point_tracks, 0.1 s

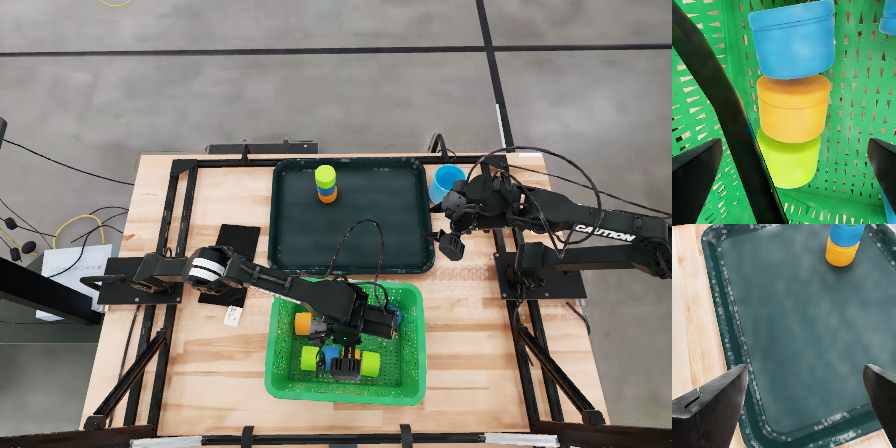R 218 -3 928, -68 9 73, 31 -86 40, 61. L 37 285 909, 12 65 75, 10 -76 64, 80. Camera 1036, -1 -42 -91
0: (479.0, 217.4, 0.840)
1: (426.5, 238.3, 0.912)
2: (434.2, 207.9, 0.944)
10: (347.0, 325.6, 0.818)
11: (353.8, 329.2, 0.941)
12: (350.4, 371.7, 0.877)

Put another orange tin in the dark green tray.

0: (479.0, 217.4, 0.840)
1: (426.4, 238.4, 0.911)
2: (434.3, 207.7, 0.944)
10: (346.9, 326.6, 0.822)
11: (353.4, 333.4, 0.939)
12: (350.6, 368.3, 0.887)
